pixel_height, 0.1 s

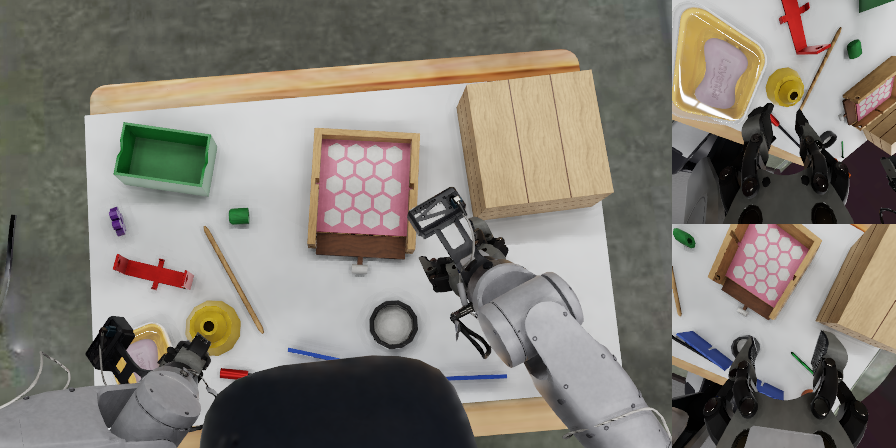R 157 1202 173, -27 85 46, 86 0 51, 79. L -201 1250 33, 3 93 37, 55 -33 77, 28. Camera 1345, 0 99 17, 100 0 0

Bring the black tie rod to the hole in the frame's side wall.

R426255123499506501493 L202356083497490497499
